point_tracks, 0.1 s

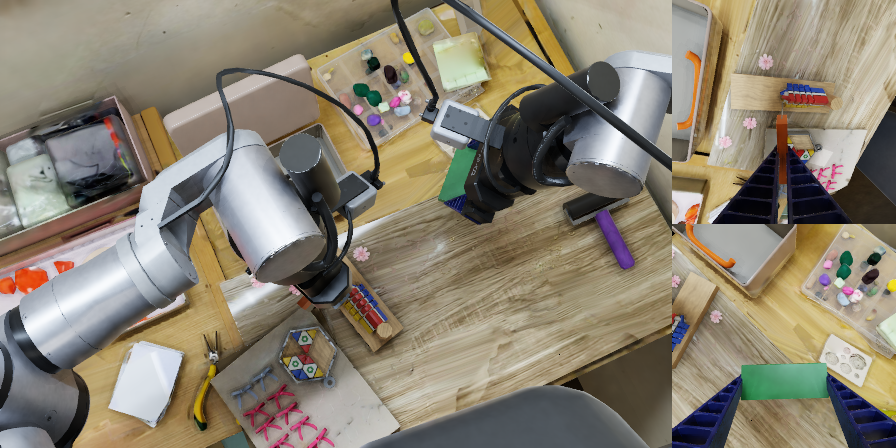R 158 -63 886, -41 8 91, 37 -89 25, 80. L -19 72 844, 21 29 93, 71 62 -35, 9. Camera 957, 0 -22 -97
0: (521.5, 158.5, 0.777)
1: (447.0, 209.3, 0.873)
2: (472.7, 140.7, 0.898)
10: (294.0, 258.9, 0.732)
11: (328.4, 291.1, 0.839)
12: (311.7, 275.8, 0.849)

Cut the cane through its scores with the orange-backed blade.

0: (528.4, 121.5, 0.773)
1: (462.2, 170.5, 0.879)
2: (492.4, 115.8, 0.897)
10: (335.1, 271.1, 0.733)
11: (342.9, 294.1, 0.848)
12: (332.5, 281.5, 0.852)
